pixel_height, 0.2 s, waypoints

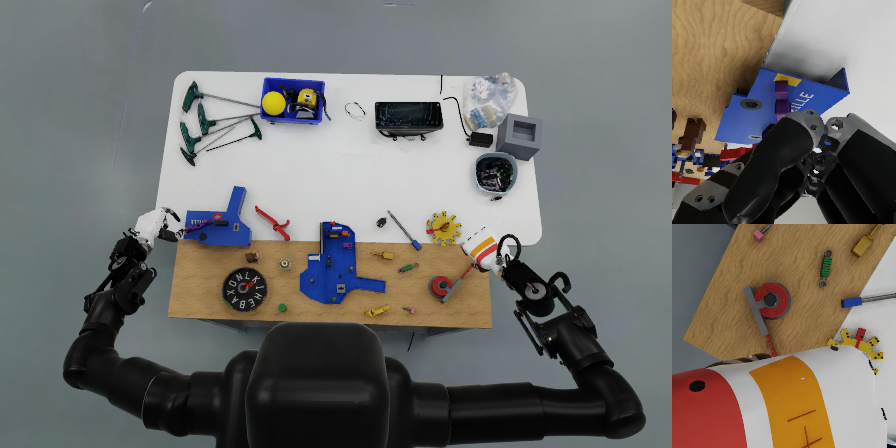R 352 1122 250, -19 98 -10, -47 0 89, 21, tips -40 129 184, -44 173 202, -46 125 145, -65 132 133, -87 137 128. L -439 1210 369, 60 76 25, -38 -1 93, 24, tips 36 107 196, 39 167 208, 41 119 149, 61 124 139, 84 127 136. Camera 1306, 0 96 29, 100 0 0

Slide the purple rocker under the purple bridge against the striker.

R470259185500500500506t500501500i500499500 L182225093500499500506t500500500i500500500
